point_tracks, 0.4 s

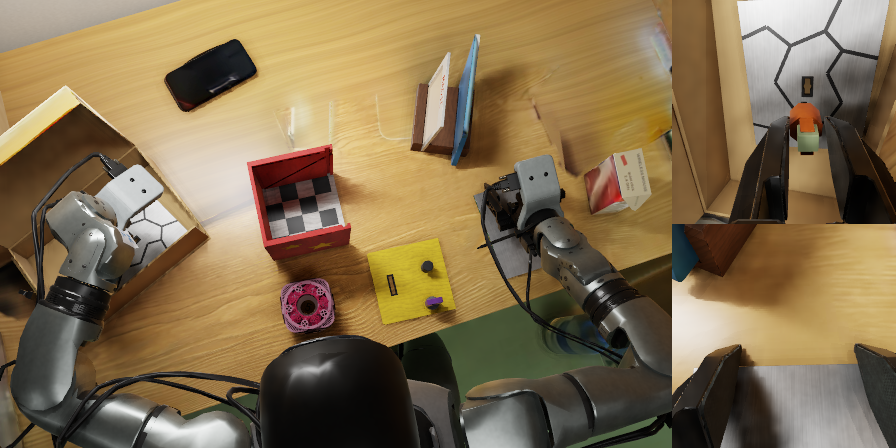R 257 -62 960, -20 -59 78, 96 -27 4, 61. L -293 14 877, -5 10 99, 72 70 -3, 17. Camera 942, 0 -19 -98
0: (547.0, 230.7, 0.866)
1: (484.0, 189.3, 0.958)
2: (536.1, 174.5, 0.962)
10: (90.0, 226.0, 0.758)
11: (128.7, 243.8, 0.877)
12: (109.3, 224.5, 0.878)

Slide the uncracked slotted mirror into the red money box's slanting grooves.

0: (549.3, 249.2, 0.866)
1: (491.8, 202.6, 0.960)
2: (545.8, 194.4, 0.962)
10: (90.2, 226.0, 0.758)
11: (124.3, 239.4, 0.877)
12: (113.8, 229.0, 0.878)
